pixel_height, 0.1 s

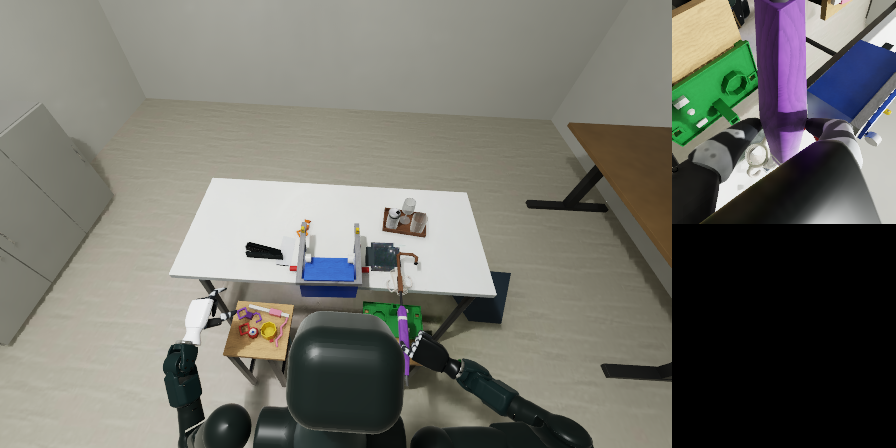R 252 1019 313, -50 62 60, -70 -70 14, 33, tips 8 69 189, 24 122 187, 7 87 132, -14 98 127, -34 112 121. L -340 977 440, 70 35 62, -46 -44 77, 72, tips 7 83 192, -3 155 195, 15 94 146, 37 102 140, 57 114 132. Camera 1134, 2 78 62, 100 -2 0

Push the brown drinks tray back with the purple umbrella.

R406344117500500500476t500500500i500500500 L229301157500500500502t500501500
